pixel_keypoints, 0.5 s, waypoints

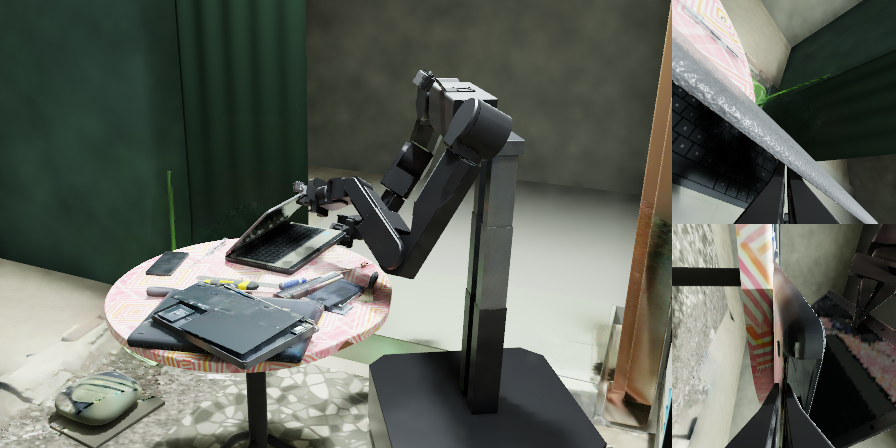R -20 36 2285, -58 16 -80, 9 -96 -25, 4. L -105 -64 2115, -71 14 69, 10 -95 29, 1. Camera 819, 0 -94 -34

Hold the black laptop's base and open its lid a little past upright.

R516510497495521496496515497 L466430505439433504435445500
